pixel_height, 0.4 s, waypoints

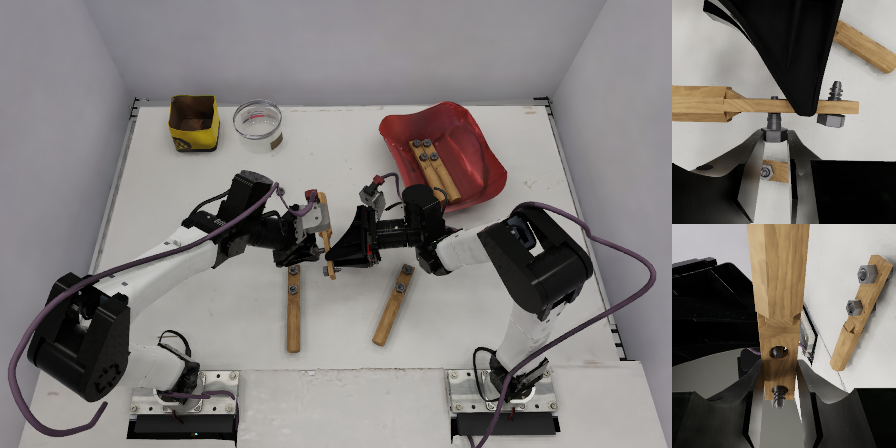R -3 841 394, -98 20 -1, 20 98 4, 26. L -44 837 408, 82 56 12, 16 -1 -99, 21. Camera 978, 0 87 49, 100 0 0

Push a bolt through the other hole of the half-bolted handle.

R335259134497501498474 L313251138501501499479
